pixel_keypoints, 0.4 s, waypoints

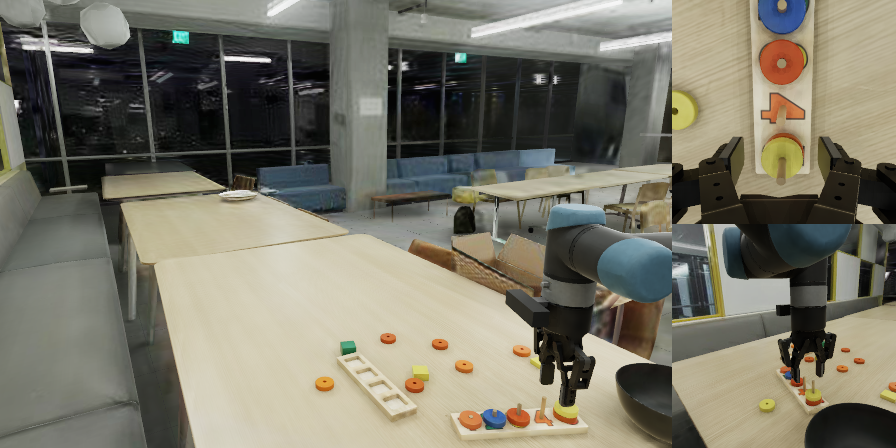R 367 269 731, 1 97 23, -7 -22 97, 52. Camera 509, -1 -97 -23

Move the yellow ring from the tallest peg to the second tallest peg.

R740638500746758496720718503
